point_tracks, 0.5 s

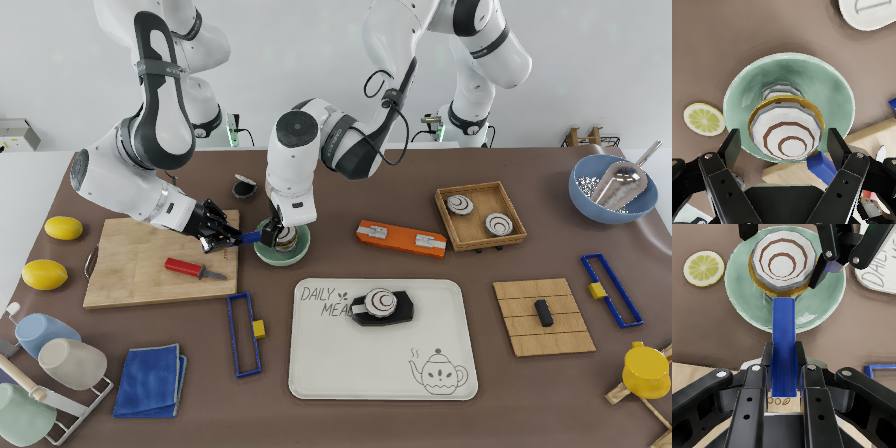R -225 30 961, 59 35 73, 23 79 -57, 20. L -126 15 985, -19 49 85, -44 73 -52, 83. Camera 891, 1 -58 -81
0: (190.6, 218.2, 0.874)
1: (234.8, 230.2, 0.972)
2: (236.6, 244.5, 0.950)
10: (285.6, 202.3, 0.884)
11: (269.3, 247.3, 0.959)
12: (292.2, 214.3, 1.012)

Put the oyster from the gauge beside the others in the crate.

0: (190.6, 218.2, 0.874)
1: (235.2, 233.7, 0.966)
2: (236.1, 241.0, 0.955)
10: (285.6, 202.3, 0.884)
11: (274.2, 240.1, 0.970)
12: (287.5, 221.0, 1.001)
